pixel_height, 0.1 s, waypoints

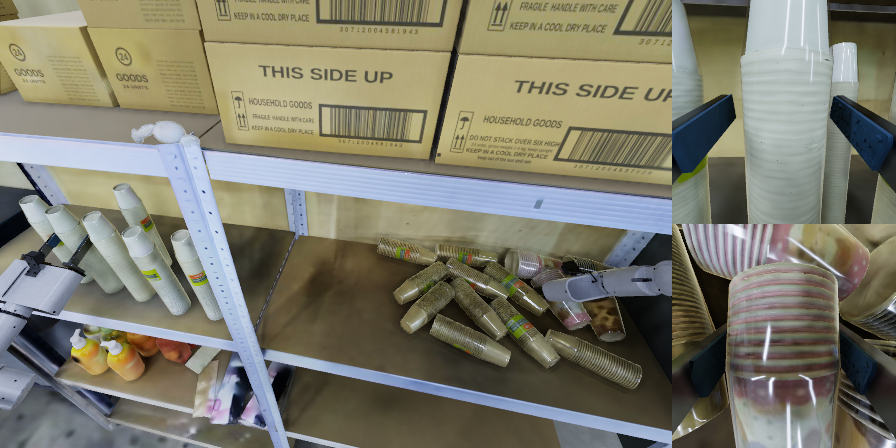R 553 647 533, 4 80 60, 98 -15 13, 68. L -608 486 568, 22 -30 93, 97 0 -23, 76. Base. Head 0 39. Camera 685, 0 63 78, 100 0 0

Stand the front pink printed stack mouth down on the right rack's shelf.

R553287040500500500495 L075233202500500500499 B500500500 E501500
